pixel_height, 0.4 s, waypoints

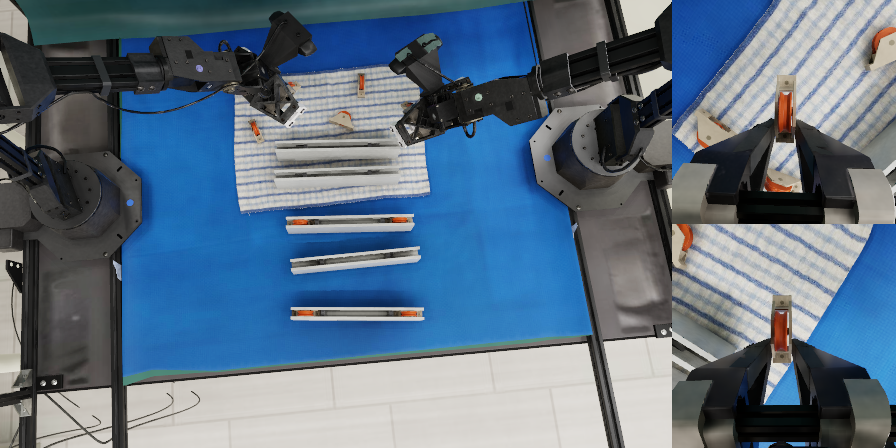R 142 888 394, -21 92 32, 82 -1 57, 13. L -107 883 437, 27 92 28, 69 2 -73, 13. Camera 959, -1 98 21, 100 1 0

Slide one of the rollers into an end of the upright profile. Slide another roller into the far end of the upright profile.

R434150104496462496487 L271138104498522502487
